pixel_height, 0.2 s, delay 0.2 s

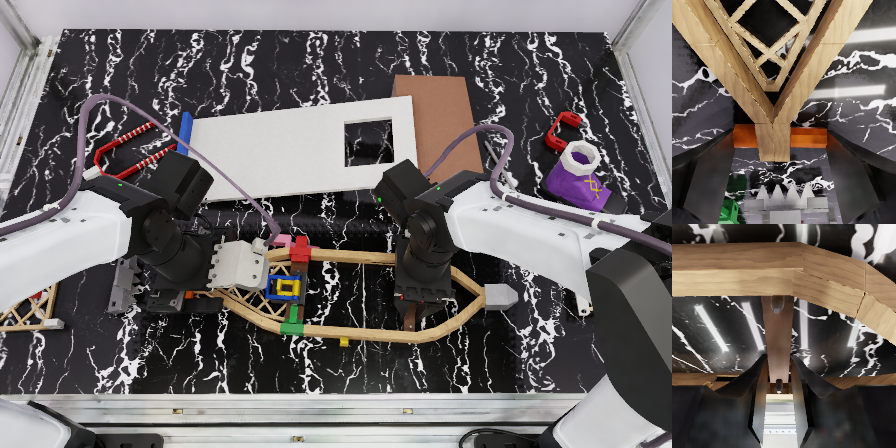R 121 712 215, -3 100 -4, 100 3 -8, 17. L -206 704 251, 22 97 -1, -8 0 -100, 71. Camera 724, 1 89 45, 100 -1 0

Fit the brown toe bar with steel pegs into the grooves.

R429319010496496487484 L178288018498498509484
